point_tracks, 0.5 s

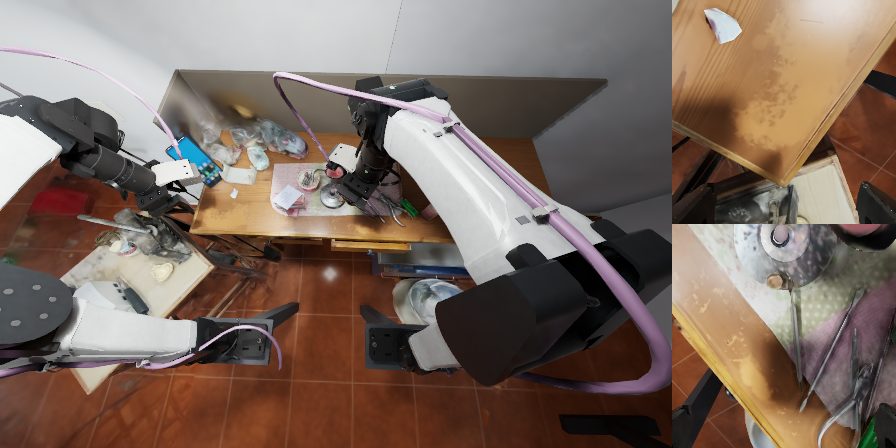R 60 -88 474, -9 24 97, 56 -79 24, 81. L -389 -64 482, 12 25 96, 50 82 -28, 62. Camera 579, 0 -31 -95
0: (373.0, 163.0, 0.358)
1: (348.8, 204.5, 0.462)
2: (370.0, 174.6, 0.487)
10: (128.8, 175.7, 0.367)
11: (188.6, 212.0, 0.470)
12: (179.9, 186.9, 0.493)

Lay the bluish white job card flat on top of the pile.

0: (406.8, 165.9, 0.359)
1: (374.9, 207.5, 0.461)
2: (393.9, 177.1, 0.488)
